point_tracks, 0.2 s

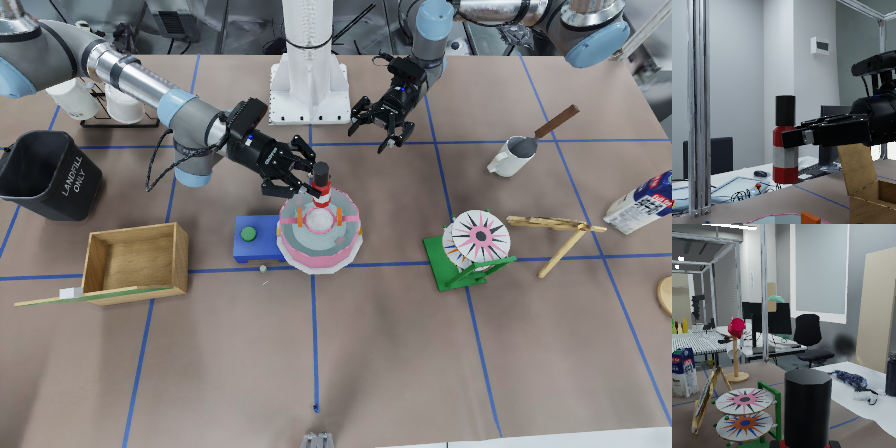R -31 -75 615, 88 47 0, -43 82 -38, 36. L 64 -184 718, -58 73 -36, -81 -55 21, 76. Camera 823, 4 -41 -91
0: (263.8, 154.9, 0.615)
1: (326.2, 173.4, 0.626)
2: (313.0, 196.0, 0.605)
10: (393.0, 108.3, 0.760)
11: (347.0, 130.5, 0.728)
12: (383.0, 151.8, 0.708)

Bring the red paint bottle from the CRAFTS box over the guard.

0: (263.9, 155.2, 0.615)
1: (322.3, 180.7, 0.619)
2: (317.5, 188.9, 0.611)
10: (393.0, 108.3, 0.760)
11: (347.3, 130.7, 0.728)
12: (382.8, 151.7, 0.708)
